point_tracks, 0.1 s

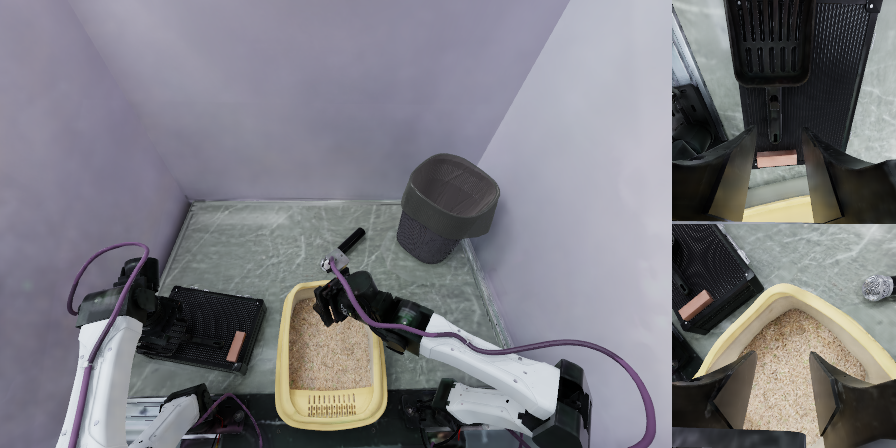R -31 190 672, -68 -12 72, 69 -43 58, 54. L -406 249 649, -41 44 80, 15 -83 54, 45. Camera 858, 3 -63 -78
0: (359.0, 316.8, 0.586)
1: (312.9, 308.2, 0.651)
2: (334.0, 290.8, 0.694)
10: (164.9, 318.0, 0.553)
11: (176.2, 312.5, 0.666)
12: (163.2, 340.2, 0.631)

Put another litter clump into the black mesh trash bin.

0: (346.0, 328.0, 0.601)
1: (301.3, 318.9, 0.662)
2: (322.4, 301.6, 0.708)
10: (165.0, 318.0, 0.553)
11: (176.4, 312.5, 0.666)
12: (163.3, 340.3, 0.631)
